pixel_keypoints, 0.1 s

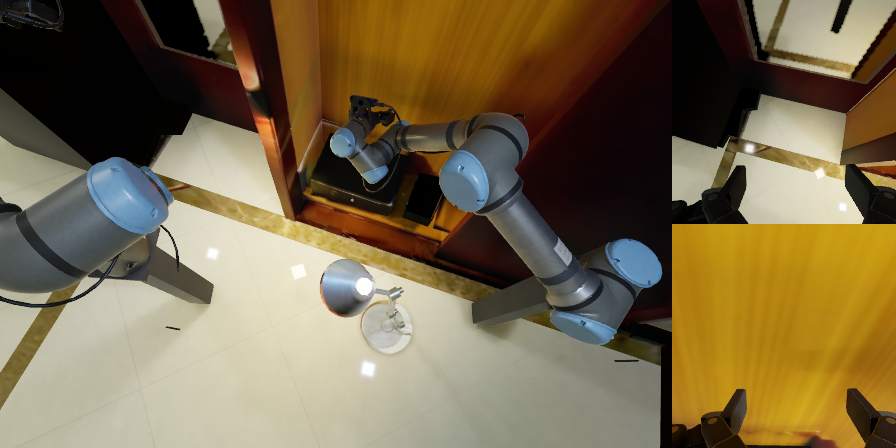R 151 -409 1248, 45 -58 68, 90 29 -34, 88. L -638 -429 769, 3 -13 99, 100 7 -2, 88. Camera 1545, 1 -37 -93

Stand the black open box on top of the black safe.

R540389586538365581564376588
